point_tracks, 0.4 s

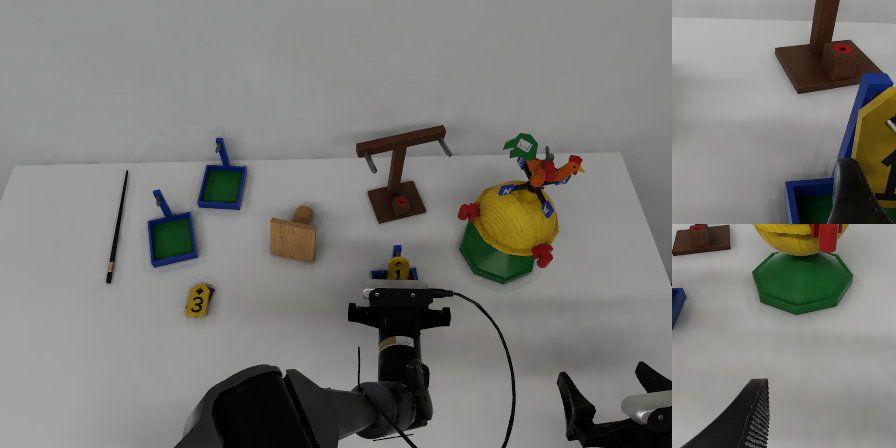R 341 195 641, -14 -54 83, 99 -9 10, 100. L 96 87 782, 8 -61 79, 100 3 -7, 32. Camera 782, 0 -52 -86
0: (669.6, 467.0, 0.542)
1: (560.3, 384.0, 0.635)
2: (648.8, 372.2, 0.647)
10: (399.5, 341.2, 0.687)
11: (414.8, 280.7, 0.780)
12: (381.3, 279.2, 0.784)

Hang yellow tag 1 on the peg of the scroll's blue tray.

0: (669.6, 467.0, 0.542)
1: (560.3, 384.0, 0.635)
2: (648.9, 372.2, 0.647)
10: (400.2, 341.0, 0.690)
11: (414.7, 281.4, 0.784)
12: (383.4, 280.0, 0.788)
